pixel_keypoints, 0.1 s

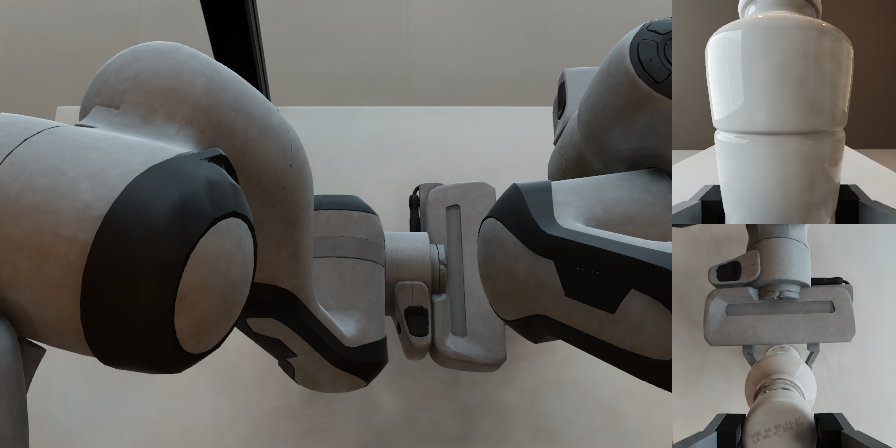R 208 3 757, 0 36 93, 3 -93 36, 37. L 206 53 886, 100 1 0, 0 94 -35, 54. Camera 915, 0 -35 -94

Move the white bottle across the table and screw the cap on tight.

R767431511727527518726496500 L581575504696598513693554497
